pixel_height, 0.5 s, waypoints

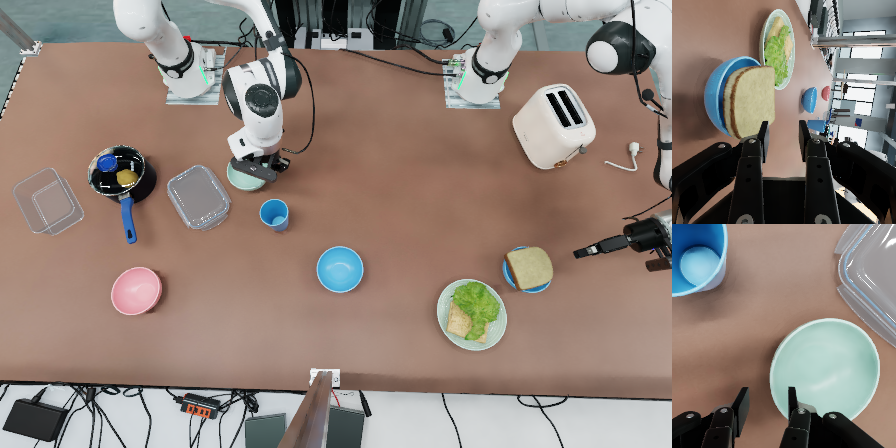R -215 927 487, -18 98 6, -94 -19 29, 37. L 644 873 208, -89 40 -22, -39 -91 -11, 32. Camera 1036, 0 95 32, 100 0 0

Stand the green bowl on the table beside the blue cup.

R267176051500500500499 L581255160500500499499
